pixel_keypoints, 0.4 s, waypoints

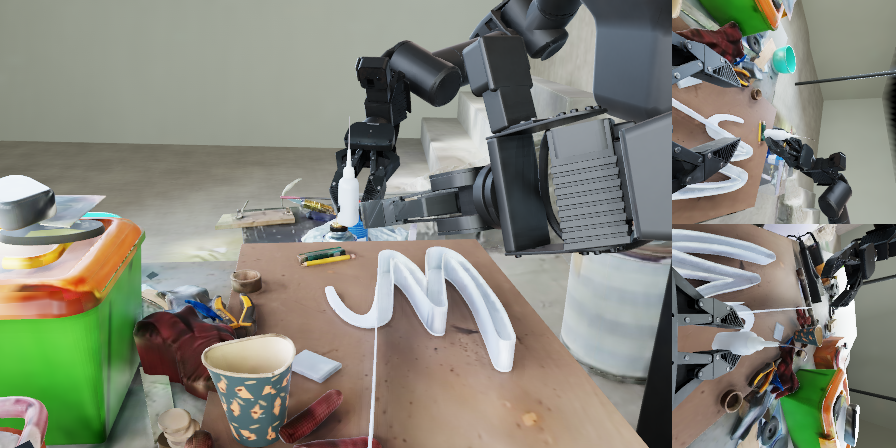R 17 -23 871, -25 77 -59, -96 -10 27, 29. L 64 -15 637, -46 6 89, 87 -15 46, 72. Camera 399, 1 -94 -33

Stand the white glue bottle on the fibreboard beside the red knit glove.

R540398459550492456519489446 L621457543600467533532477561
